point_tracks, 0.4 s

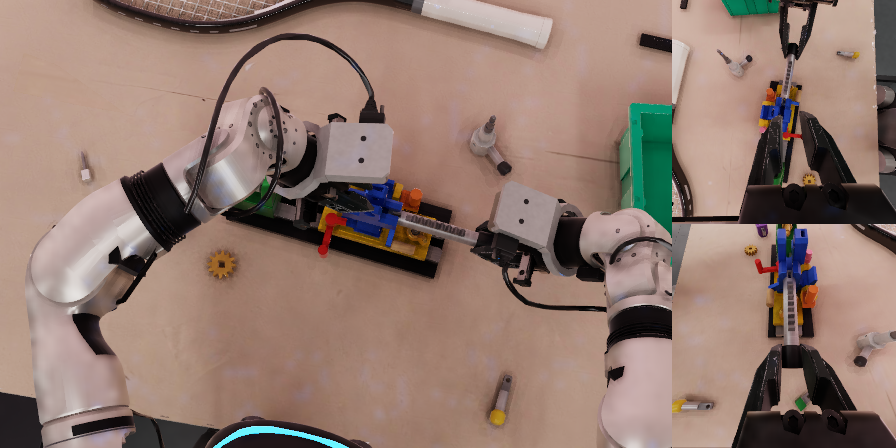R 157 18 890, -68 0 73, 29 -92 27, 20. L 30 -28 818, 62 28 73, -10 95 -28, 18. Camera 936, 0 -28 -96
0: (584.4, 242.7, 0.803)
1: (478.4, 258.2, 0.885)
2: (487.5, 223.6, 0.896)
10: (284.5, 153.3, 0.731)
11: (364.5, 213.8, 0.813)
12: (368.1, 177.4, 0.824)

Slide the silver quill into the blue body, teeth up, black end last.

0: (572.4, 239.1, 0.804)
1: (469.8, 245.9, 0.888)
2: (474.4, 228.6, 0.894)
10: (284.4, 153.1, 0.731)
11: (364.4, 213.9, 0.813)
12: (368.1, 177.4, 0.824)
